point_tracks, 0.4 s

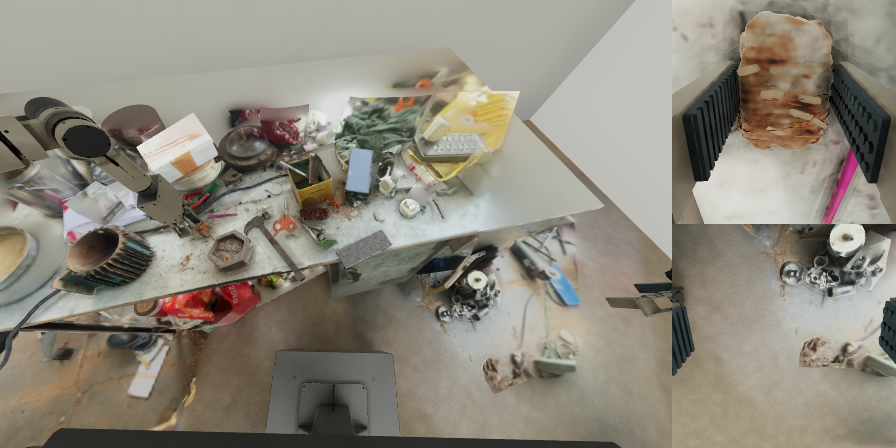R 623 155 466, -7 32 94, 94 -29 17, 76. L -397 12 614, 0 47 88, -32 -84 44, 40. Base. Head 0 62. Camera 572, 1 -47 -88
0: (721.0, 294.8, 0.352)
1: (607.5, 303.2, 0.458)
2: (639.1, 287.8, 0.474)
10: (168.3, 205.5, 0.508)
11: (196.7, 219.6, 0.627)
12: (197.4, 237.3, 0.601)
base: (0.000, 0.000, 0.000)
head: (0.001, 1.082)

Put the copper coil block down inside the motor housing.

0: (721.1, 294.9, 0.352)
1: (607.5, 303.2, 0.458)
2: (639.0, 287.8, 0.474)
10: (166.7, 204.9, 0.504)
11: (195.9, 225.0, 0.614)
12: (196.1, 231.0, 0.605)
base: (0.000, 0.000, 0.001)
head: (0.000, 1.083)
